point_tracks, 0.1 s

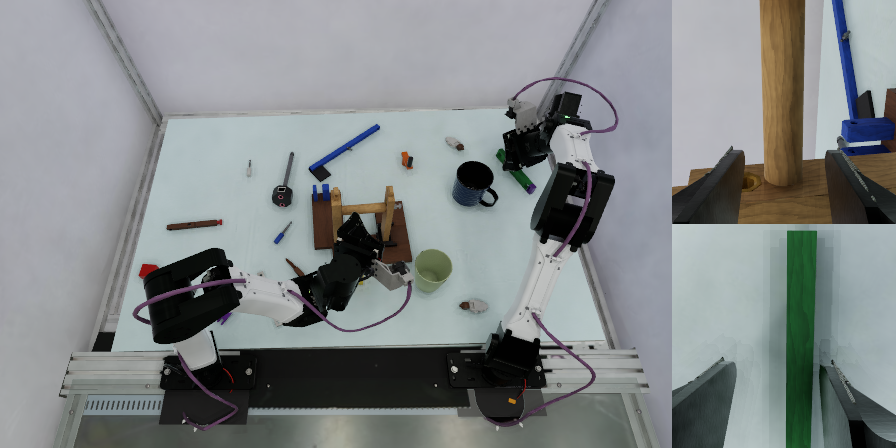R 470 -165 1144, -25 -4 97, 90 -37 21, 37. L 47 2 926, 45 -70 56, 4 64 77, 37. Camera 961, -3 -50 -87
0: (544.1, 157.3, 1.028)
1: (503.1, 166.0, 1.138)
2: (520.6, 158.7, 1.150)
10: (332.4, 266.4, 0.859)
11: (357.6, 232.9, 0.948)
12: (357.6, 216.1, 0.905)

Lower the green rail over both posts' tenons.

0: (545.3, 158.2, 1.034)
1: (503.8, 163.9, 1.144)
2: (521.4, 156.2, 1.155)
10: (332.3, 266.4, 0.860)
11: (357.7, 232.9, 0.948)
12: (357.5, 216.1, 0.905)
